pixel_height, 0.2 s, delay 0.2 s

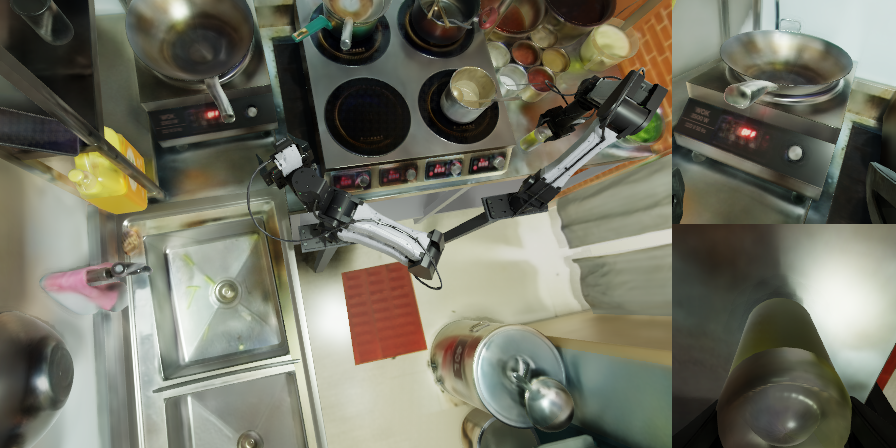R 865 1113 622, -3 100 -1, 39 0 -92, 57. L -69 853 396, -56 18 81, 80 -11 58, 91. Camera 1415, 10 97 23, 100 -10 0

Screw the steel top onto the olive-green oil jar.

R542135286502498497489 L244176587494451502501
